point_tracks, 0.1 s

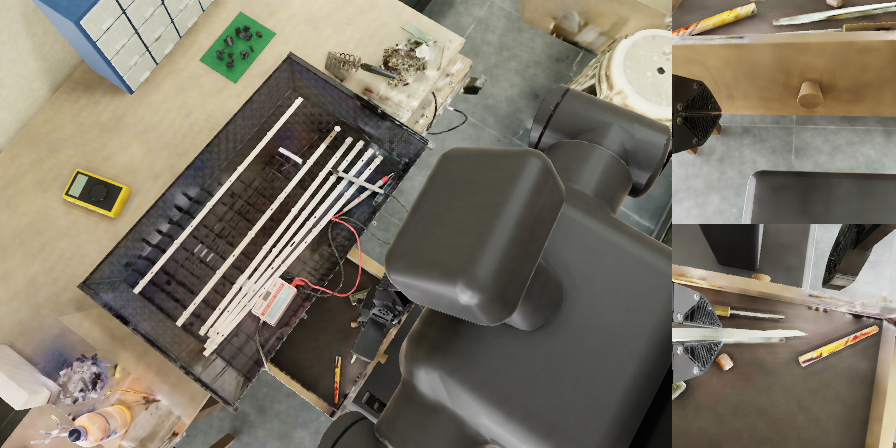R 79 234 1166, -12 43 89, -90 -43 9, 11. L 77 417 1199, -48 -11 87, 68 59 45, 0. Camera 1173, 0 -24 -97
0: (380.0, 310.0, 1.059)
1: (375.7, 327.3, 1.165)
2: (363.8, 321.4, 1.168)
10: (397.3, 420.6, 1.094)
11: (370.7, 399.7, 1.203)
12: (365.3, 396.1, 1.194)

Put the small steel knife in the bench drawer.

0: (363.3, 321.5, 1.052)
1: (356.4, 336.7, 1.158)
2: (348.8, 332.5, 1.160)
10: (397.2, 420.8, 1.094)
11: (370.7, 399.8, 1.203)
12: (365.3, 396.2, 1.194)
